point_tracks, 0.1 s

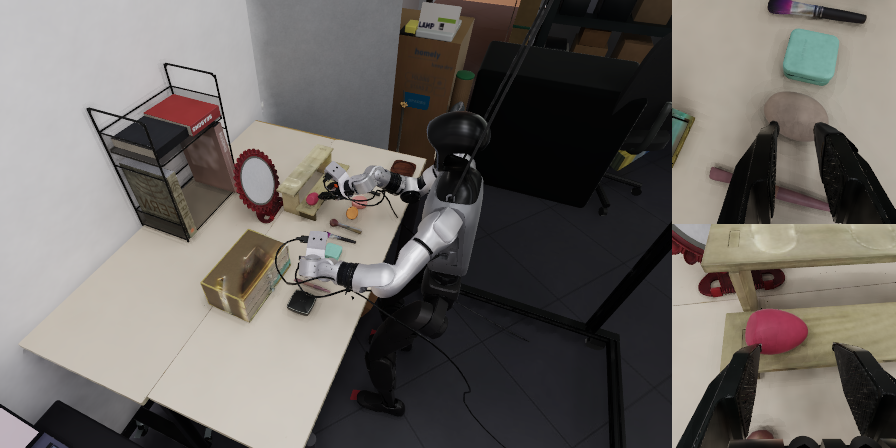R -39 -106 1329, -73 8 68, 50 -62 60, 47. L -46 112 1166, 11 0 99, 99 9 -11, 23. Camera 974, 0 -70 -71
0: (351.5, 187.0, 1.247)
1: (319.1, 198.0, 1.309)
2: (329.6, 186.4, 1.349)
10: (313.5, 266.6, 1.047)
11: (327.6, 263.0, 1.164)
12: (313.0, 261.5, 1.168)

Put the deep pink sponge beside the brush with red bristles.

0: (349.3, 188.3, 1.238)
1: (316.0, 198.8, 1.296)
2: (326.5, 186.8, 1.338)
10: (313.4, 266.5, 1.047)
11: (327.6, 263.0, 1.164)
12: (312.9, 261.4, 1.168)
